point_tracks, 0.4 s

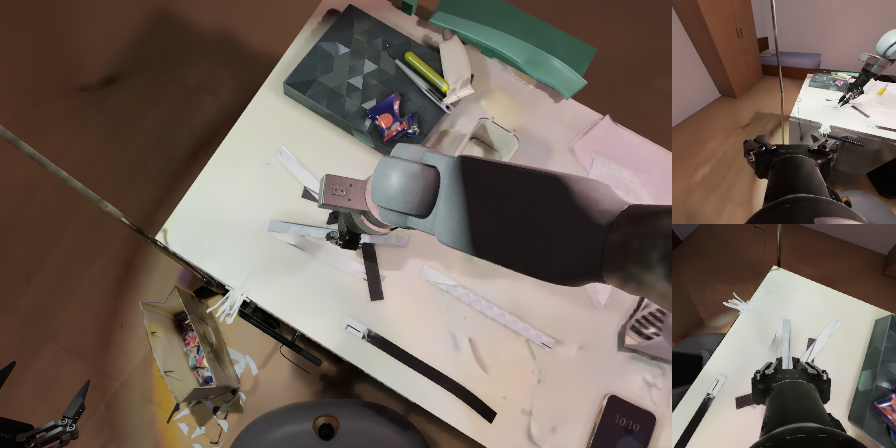R -13 11 900, -35 17 92, 10 -97 22, 21. L -374 193 708, 17 -62 77, 97 22 -4, 102. Camera 890, 0 -23 -97
0: (355.6, 217.2, 0.789)
1: (327.1, 242.4, 0.895)
2: (329.7, 218.3, 0.904)
10: (-8.5, 456.8, 0.616)
11: (96.3, 381.1, 0.706)
12: (8.3, 359.7, 0.711)

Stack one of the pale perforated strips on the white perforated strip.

0: (356.7, 213.0, 0.768)
1: (327.5, 238.4, 0.875)
2: (330.0, 215.4, 0.883)
